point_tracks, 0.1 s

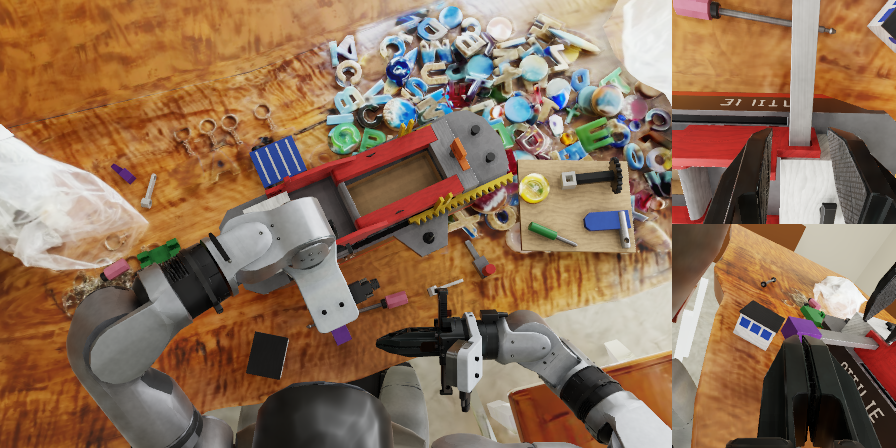R 61 147 724, -100 4 4, -5 -97 -23, 0. L -28 61 732, 4 30 95, -91 41 -9, 29. Camera 846, 0 -23 -97
0: (484.8, 341.3, 0.719)
1: (386.1, 351.7, 0.726)
2: (385.7, 336.6, 0.721)
10: (304.3, 248.1, 0.617)
11: (295.4, 281.3, 0.730)
12: (331.2, 264.7, 0.734)

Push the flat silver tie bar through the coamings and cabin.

0: (479.7, 351.5, 0.725)
1: (382.1, 363.2, 0.729)
2: (381.6, 348.4, 0.724)
10: (294.5, 246.5, 0.610)
11: (290.1, 281.9, 0.722)
12: (325.4, 263.4, 0.726)
